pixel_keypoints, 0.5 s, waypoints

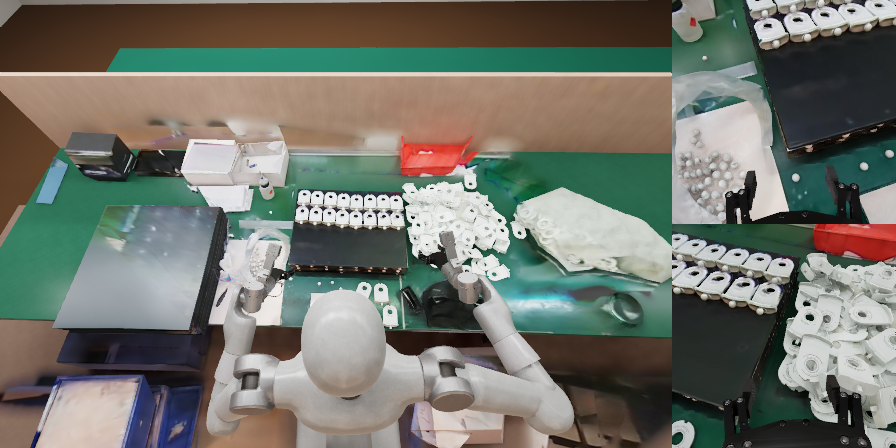R 358 101 1269, -21 -39 90, 95 -28 10, 71. L -208 169 1289, 20 -24 95, 96 23 -14, 71. Camera 1349, -2 -51 -86

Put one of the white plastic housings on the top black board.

R610563500583545500605535500 L484592498502588500480576502
